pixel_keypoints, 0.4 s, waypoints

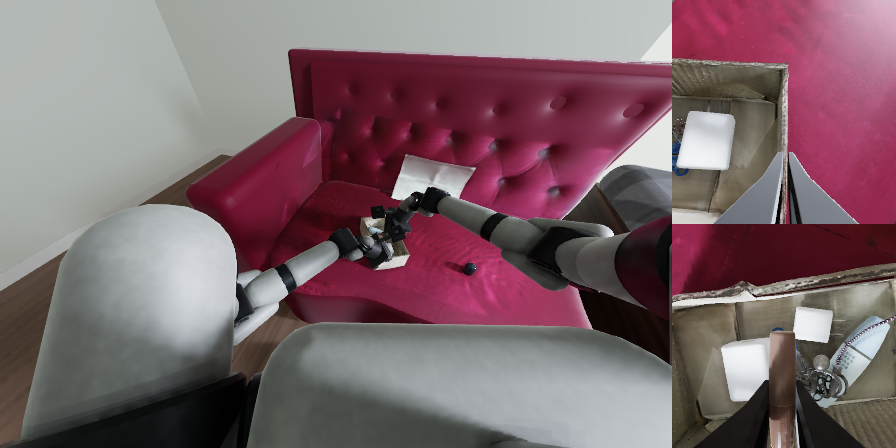R 192 39 750, -33 67 66, -4 -71 70, 16. L 181 115 677, 69 38 62, 22 70 -68, 3. Base. Camera 643, 0 -69 -72

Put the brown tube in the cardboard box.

R566485514550521521549514506 L532535500553553506551549496 B500500500
